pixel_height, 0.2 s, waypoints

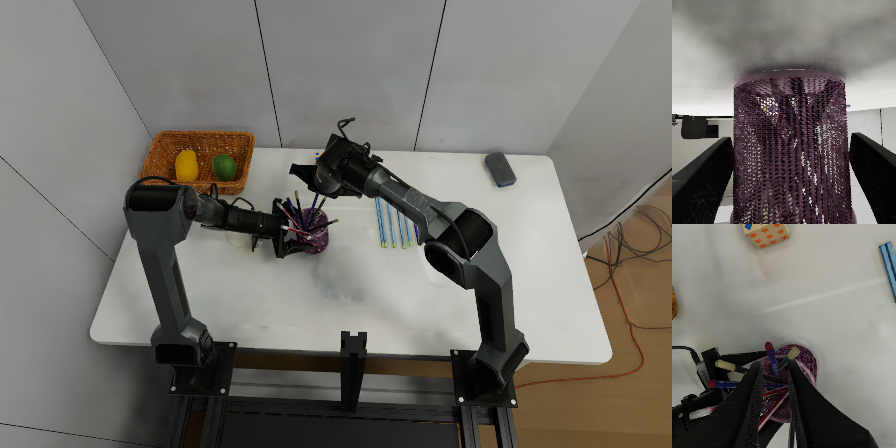R -42 741 564, -17 90 40, 93 28 -22, 18. L -91 863 520, 86 49 11, -13 2 99, 84. Camera 916, -1 85 53, 100 1 0

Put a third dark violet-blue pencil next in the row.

R320189177498503499499 L305232053500500500494
